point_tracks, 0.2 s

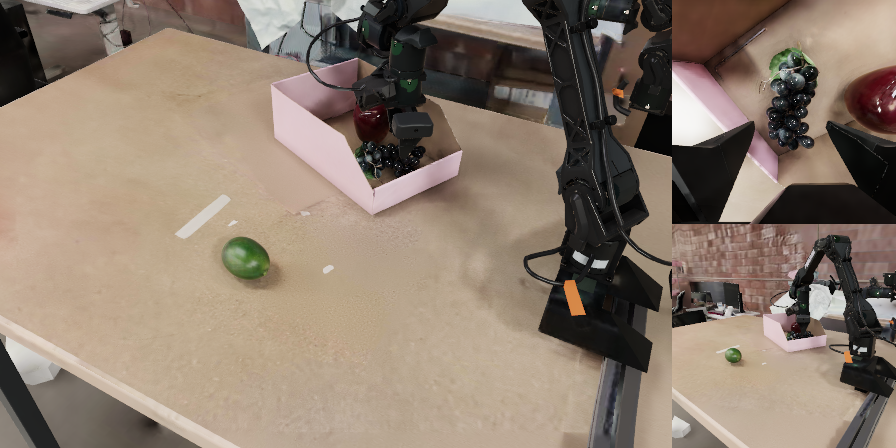R 113 -151 1017, -1 74 68, -13 -67 73, 81. Camera 607, 2 -77 -64
0: (406.2, 77.2, 0.936)
1: (406.0, 155.3, 0.980)
2: (393.9, 123.3, 1.053)

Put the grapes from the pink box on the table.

0: (403.9, 92.2, 0.953)
1: (403.9, 168.1, 0.998)
2: (392.4, 135.4, 1.071)
